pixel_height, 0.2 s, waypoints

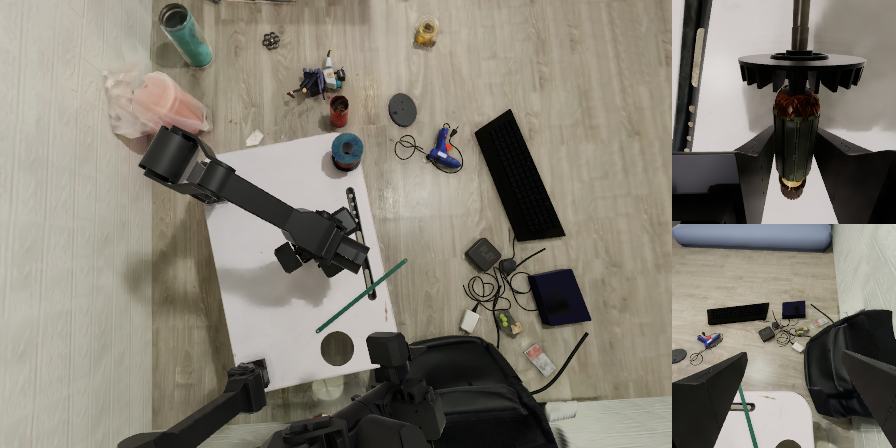R 143 575 -179, 75 64 19, 22 2 -97, 86. L -46 828 57, -4 100 1, -84 -2 -54, 26. Camera 872, 0 99 12, 100 0 0

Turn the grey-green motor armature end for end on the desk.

R427379297500500500500 L319243033500536500474
